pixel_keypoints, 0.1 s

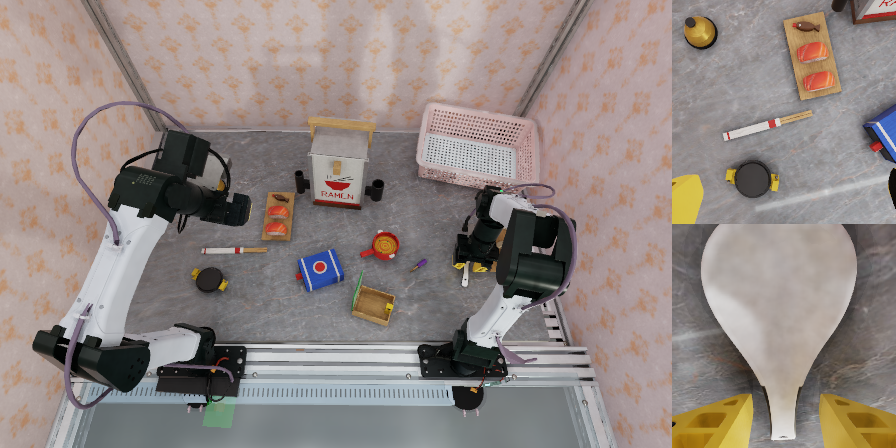R 352 113 1000, -4 65 76, 98 18 -10, 34. L -243 -37 777, 9 4 99, 98 18 -10, 93. Camera 939, 1 -50 -86

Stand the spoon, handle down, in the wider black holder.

R645521503621560502639565503 L357464500
